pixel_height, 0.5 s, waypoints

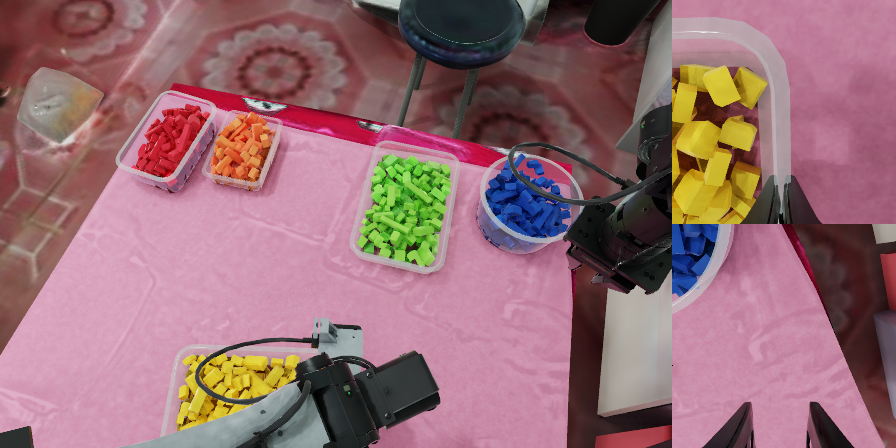R 312 544 214, 5 100 5, 76 -1 -65, 28. L -5 659 66, -3 98 17, 100 3 -3, 5. Camera 702, 0 89 45, 100 0 0

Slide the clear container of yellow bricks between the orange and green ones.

R588268158500500500501 L317404040498569499496
